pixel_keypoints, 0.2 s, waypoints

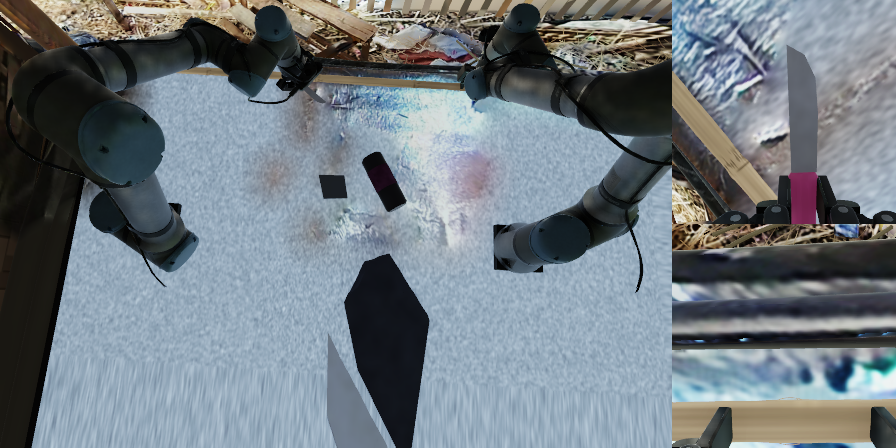R 459 -450 1206, 0 17 98, 100 7 -1, 88. L -106 -427 1111, 12 7 99, -69 72 3, 20. Camera 1109, 0 -18 -98

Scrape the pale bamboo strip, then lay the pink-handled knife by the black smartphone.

R653264500623295500654298500 L527225553538244540544241534
